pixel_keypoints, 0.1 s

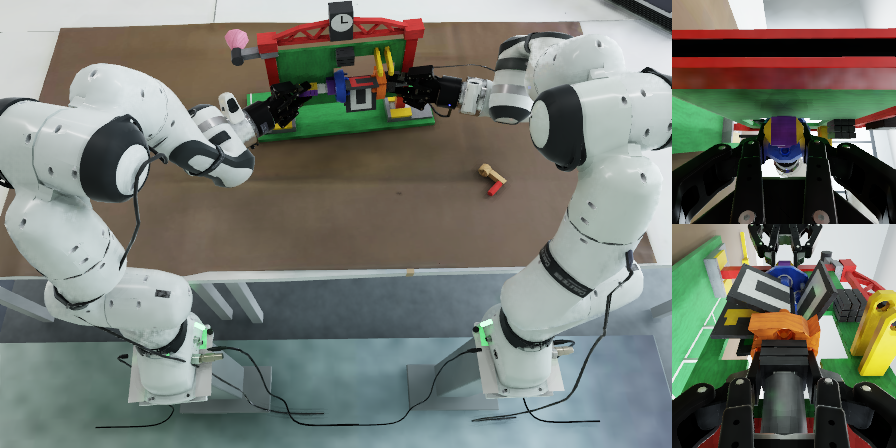R 139 -346 1177, -98 -19 10, -1 -43 -90, 37. L -73 -323 1166, 80 -54 27, 2 -42 -91, 34. Camera 1089, -1 -42 -91

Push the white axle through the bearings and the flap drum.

R604303500556295486556286514 L437336503478298515479306488
